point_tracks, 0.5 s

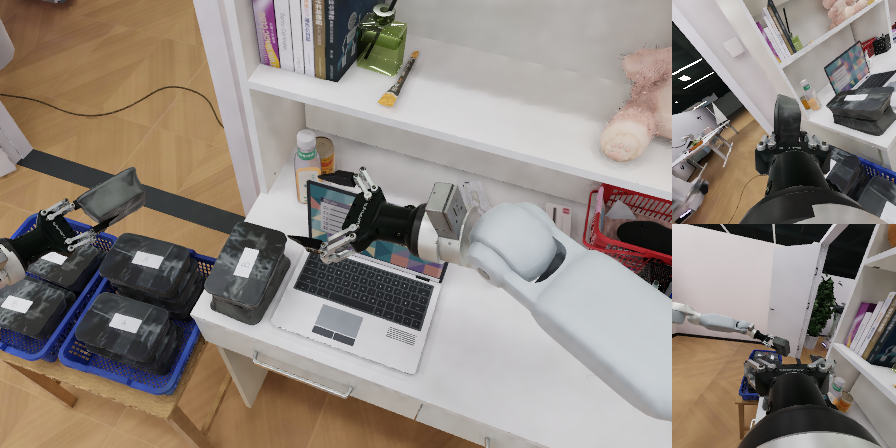R -47 -26 755, -86 -19 47, 39 -83 39, 102. L -440 -32 1011, 59 -48 65, 57 82 8, 46. Camera 1003, 0 -57 -82
0: (378.6, 221.0, 0.699)
1: (284.8, 241.5, 0.732)
2: (320.1, 171.8, 0.779)
10: (47.1, 238.1, 0.934)
11: (116.9, 221.2, 1.014)
12: (96.0, 192.9, 1.009)

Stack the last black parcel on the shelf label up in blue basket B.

0: (386.7, 237.2, 0.705)
1: (294.6, 257.1, 0.743)
2: (331.3, 189.7, 0.793)
10: (29.7, 247.1, 0.960)
11: (86.4, 222.0, 1.055)
12: (80.5, 212.9, 1.050)
